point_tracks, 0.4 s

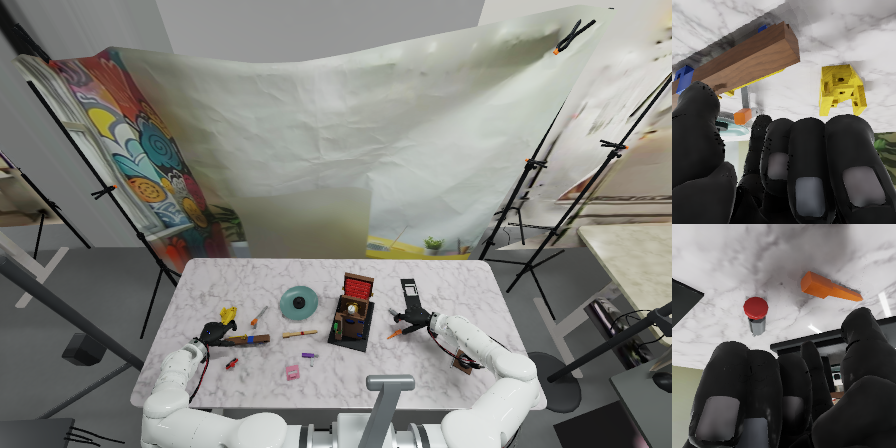R 285 443 1308, -65 69 31, 41 67 -62, 34, tips 14 -132 210, 28 -162 198, 12 -122 113, 25 -126 115, 25 -115 98. L -438 471 1262, 58 53 62, -6 -73 68, 44, tips -23 140 194, -11 187 199, -9 130 109, -4 127 98, 8 126 85. Camera 1320, 1 -69 -73
0: (422.3, 309.5, 1.271)
1: (398.4, 320.8, 1.325)
2: (405.2, 331.8, 1.291)
3: (0.014, -0.132, 0.210)
4: (0.028, -0.162, 0.198)
5: (0.012, -0.122, 0.113)
6: (0.025, -0.126, 0.115)
7: (0.025, -0.115, 0.098)
10: (206.9, 327.7, 1.187)
11: (232.5, 329.4, 1.283)
12: (229.9, 344.4, 1.240)
13: (-0.023, 0.140, 0.194)
14: (-0.011, 0.187, 0.199)
15: (-0.009, 0.130, 0.109)
16: (-0.004, 0.127, 0.098)
17: (0.008, 0.126, 0.085)

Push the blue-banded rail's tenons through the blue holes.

0: (422.7, 310.1, 1.272)
1: (398.8, 321.5, 1.325)
2: (405.6, 332.3, 1.292)
3: (0.013, -0.131, 0.210)
10: (207.4, 328.3, 1.193)
11: (232.9, 329.6, 1.290)
12: (230.2, 345.1, 1.245)
13: (-0.022, 0.140, 0.194)
